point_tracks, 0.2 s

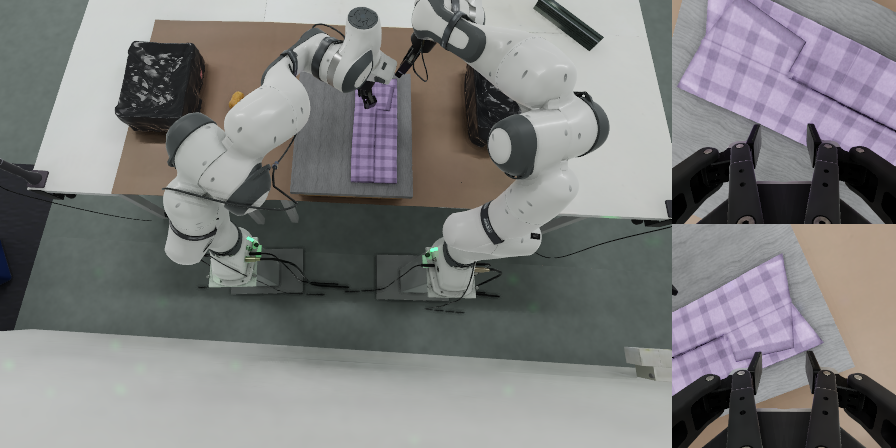R 219 -518 1077, -33 26 91, 44 -81 39, 45. L 93 -410 1059, 10 16 98, 37 91 -19, 46. Camera 1101, 0 -25 -97
0: (421.8, 41.9, 0.969)
1: (397.8, 75.8, 1.064)
2: (404.7, 63.7, 1.090)
10: (363.9, 77.7, 0.941)
11: (368.2, 108.2, 1.053)
12: (360.4, 91.6, 1.065)

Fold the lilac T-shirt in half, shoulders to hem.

0: (414.6, 37.7, 0.977)
1: (398.3, 74.2, 1.080)
2: (400.0, 59.1, 1.099)
10: (360.0, 57.6, 0.957)
11: (366.7, 92.3, 1.061)
12: (365.2, 75.6, 1.078)
